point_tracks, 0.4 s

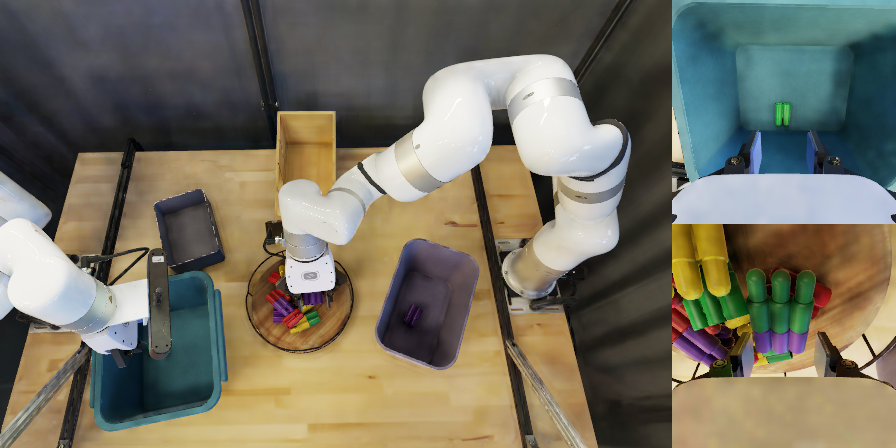R -47 172 953, 5 76 64, 99 -10 4, 54. L -371 204 813, 1 44 90, 21 88 -43, 44. Camera 991, -1 -43 -90
0: (309.4, 263.6, 0.876)
1: (297.5, 303.8, 0.952)
2: (331.2, 300.3, 0.955)
10: (107.0, 317.4, 0.705)
11: (138.3, 350.2, 0.799)
12: (138.0, 316.5, 0.827)

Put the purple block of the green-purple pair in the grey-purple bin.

0: (309.2, 264.0, 0.875)
1: (309.9, 302.6, 0.953)
2: (318.9, 301.7, 0.953)
10: (107.0, 317.5, 0.705)
11: (138.3, 350.4, 0.799)
12: (138.0, 316.3, 0.827)
